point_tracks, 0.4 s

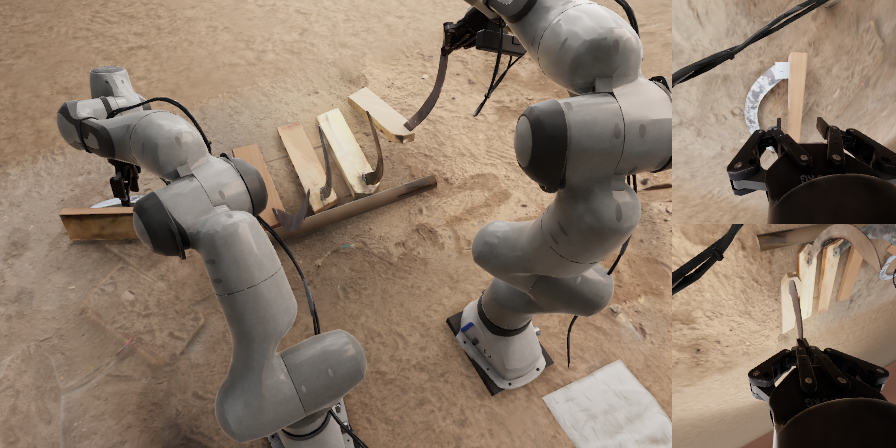R 273 -429 1135, -41 21 89, -91 2 -42, 4. L -543 -72 1214, -13 78 62, 2 62 -78, 65. Camera 1132, 0 -52 -86
0: (480.0, 20.7, 1.029)
1: (450.5, 50.8, 1.140)
2: (442.6, 49.4, 1.130)
10: (123.4, 157.2, 1.140)
11: (125.0, 206.1, 1.181)
12: (135.7, 187.6, 1.247)

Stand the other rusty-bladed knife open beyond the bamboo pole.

0: (490.5, 63.2, 1.053)
1: (459.0, 91.4, 1.160)
2: (453.0, 90.8, 1.150)
10: (123.4, 157.2, 1.140)
11: (125.1, 206.1, 1.181)
12: (135.7, 187.6, 1.247)
